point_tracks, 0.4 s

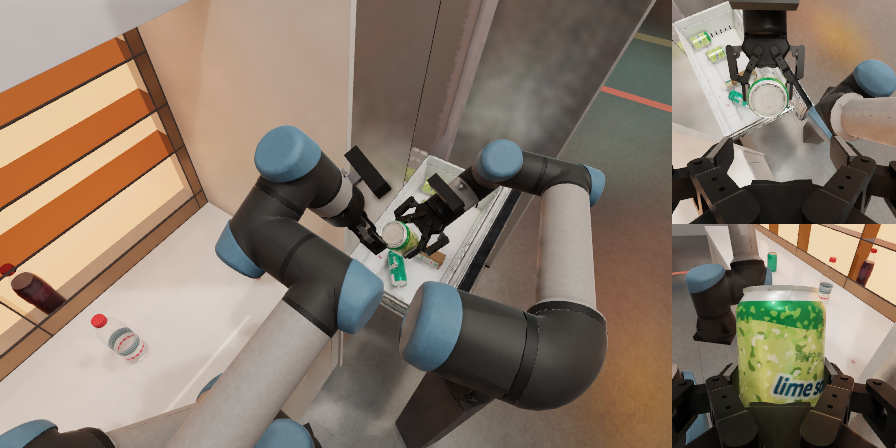R 145 42 883, -77 62 13, -51 -73 46, 62. L 62 8 718, 45 34 83, 46 70 -54, 85. Camera 1313, 0 -61 -79
0: (441.1, 209.9, 0.867)
1: (409.6, 256.0, 0.864)
2: (388.8, 229.2, 0.902)
10: (341.3, 204.0, 0.619)
11: (383.9, 249.2, 0.690)
12: (355.5, 209.4, 0.746)

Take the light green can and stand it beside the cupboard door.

0: (432.4, 211.8, 0.798)
1: (391.4, 253.4, 0.798)
2: (380.7, 238.8, 0.821)
10: (341.2, 204.0, 0.619)
11: (383.8, 249.2, 0.690)
12: (355.4, 209.5, 0.746)
